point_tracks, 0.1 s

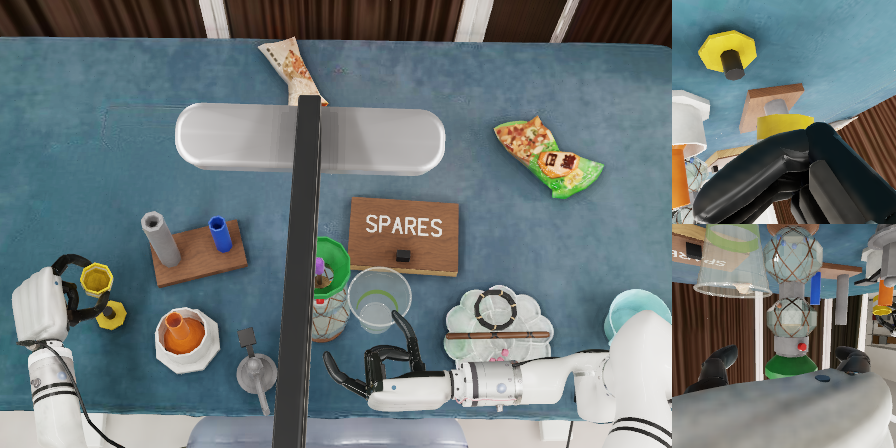R 38 151 1061, -49 -65 58, -86 47 -20, 99, tips -2 74 140, -10 163 144, -18 70 92, -34 75 80, -51 77 69. L -362 86 1170, 56 -30 77, -52 -85 5, 43, tips -1 94 124, 16 132 147, 20 69 88, 37 74 78, 53 77 69. Camera 1209, 0 -42 -91
0: (411.6, 403.3, 0.991)
1: (400.4, 313.2, 1.073)
2: (326.0, 356.4, 1.049)
3: (-0.002, 0.074, 0.140)
4: (-0.010, 0.163, 0.144)
5: (-0.018, 0.070, 0.092)
6: (-0.034, 0.075, 0.080)
7: (-0.051, 0.077, 0.069)
10: (27.1, 312.1, 1.078)
11: (85.7, 263.2, 1.171)
12: (106.9, 299.1, 1.168)
13: (-0.001, 0.094, 0.124)
14: (0.016, 0.132, 0.147)
15: (0.020, 0.069, 0.088)
16: (0.037, 0.074, 0.078)
17: (0.053, 0.077, 0.069)

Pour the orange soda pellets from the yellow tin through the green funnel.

0: (411.8, 403.4, 0.991)
1: (401.9, 312.5, 1.073)
2: (324.8, 357.3, 1.048)
4: (-0.010, 0.162, 0.144)
10: (7.9, 318.3, 1.095)
11: (68.6, 273.2, 1.189)
12: (86.0, 298.9, 1.184)
13: (0.000, 0.093, 0.124)
